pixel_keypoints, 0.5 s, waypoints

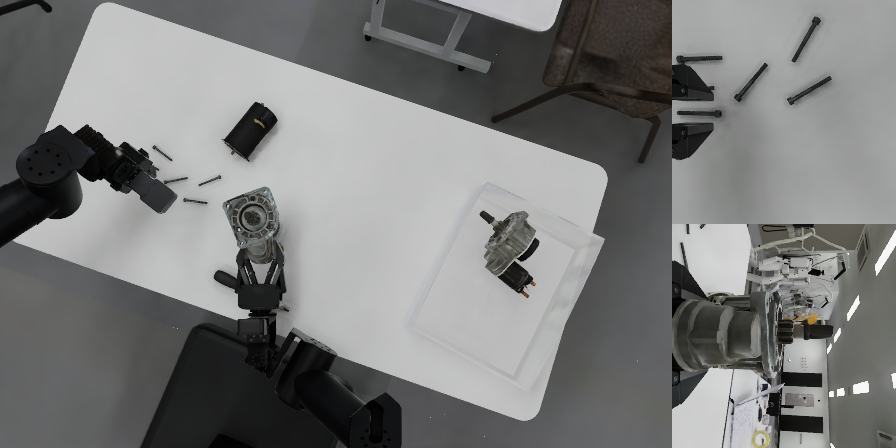R -146 43 1051, 0 -100 9, 100 -1 -2, 48. L -397 -96 1116, 1 10 99, -61 79 -7, 20. Camera 1156, 0 -10 -99

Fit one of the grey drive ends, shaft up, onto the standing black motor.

R425625506420534506432533507 L287413500305440500315422500
